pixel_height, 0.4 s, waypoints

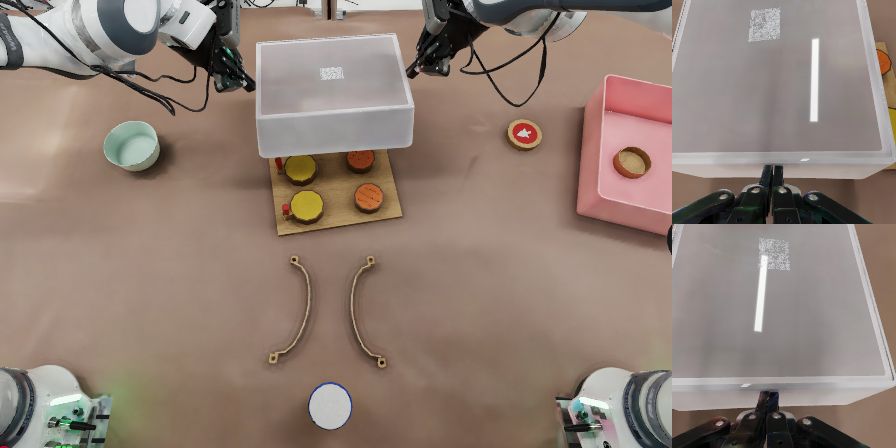R 153 685 610, -50 87 -2, -8 -2 100, 0. L -177 677 568, 47 88 5, 10 1 -100, 0. Camera 867, 0 93 37, 100 0 0

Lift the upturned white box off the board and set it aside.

R401044200497504500501 L263050200499506498500
